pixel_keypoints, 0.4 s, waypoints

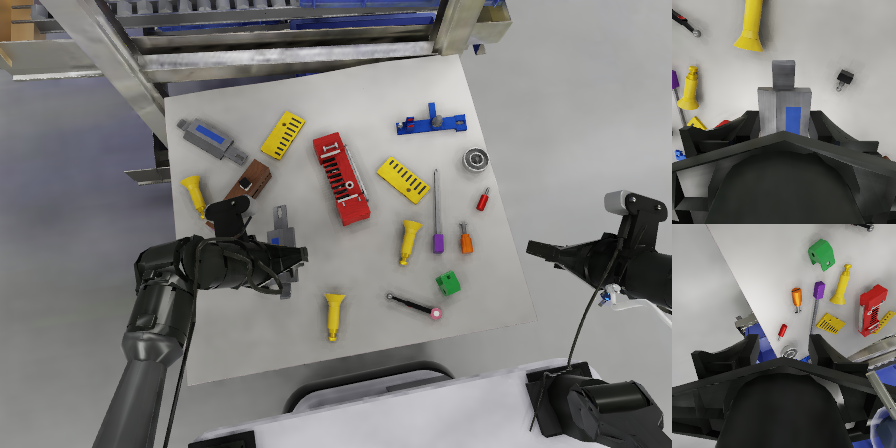R 314 41 619, -33 -14 93, -92 -18 -36, 54. L -86 62 669, 39 7 92, -91 21 37, 44. Camera 750, 1 -27 -96

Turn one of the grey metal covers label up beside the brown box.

R831606498789546483742551522 L373572528399571519411574550
